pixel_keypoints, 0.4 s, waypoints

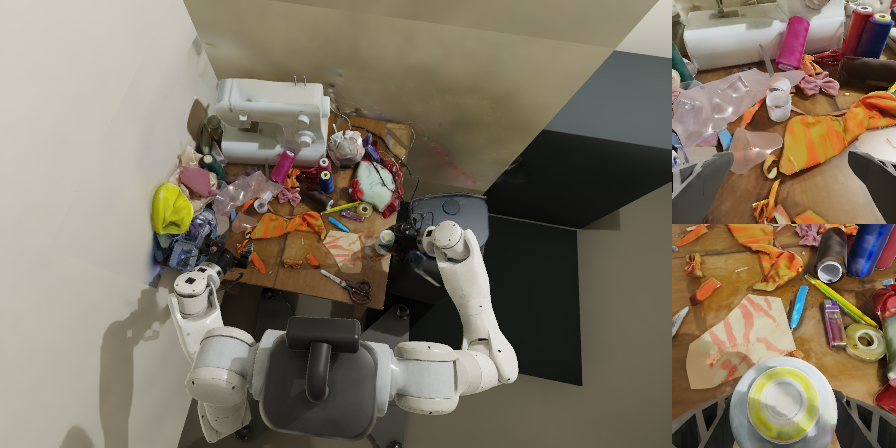R 159 51 1156, -65 1 76, 36 -88 32, 51. L -306 52 1114, 27 -52 81, 95 30 -12, 82. Camera 1201, -1 -35 -94

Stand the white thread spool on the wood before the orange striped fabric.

R528523499498533501504510496
